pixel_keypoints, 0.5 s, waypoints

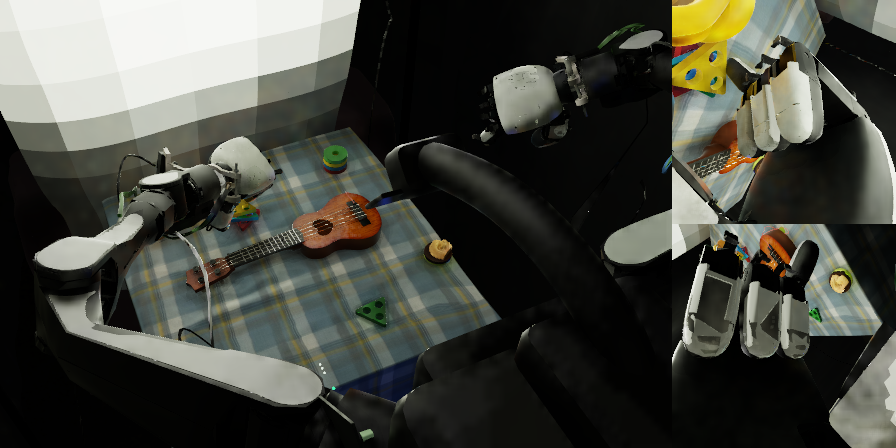R 283 -138 1099, -1 68 73, 100 3 -2, 58, tips 40 116 72, 44 36 85, 26 79 3, 39 82 -12, 57 74 -22. L -169 -27 1163, 1 61 79, 61 -63 48, 44, tips 23 -106 82, 23 -41 88, 19 -76 14, 35 -75 4, 52 -75 -7. Camera 857, 0 -69 -73

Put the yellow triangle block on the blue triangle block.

R692277500651370500702372500t500500500i500500500 L392405501415458503386497499t500498500i500500500
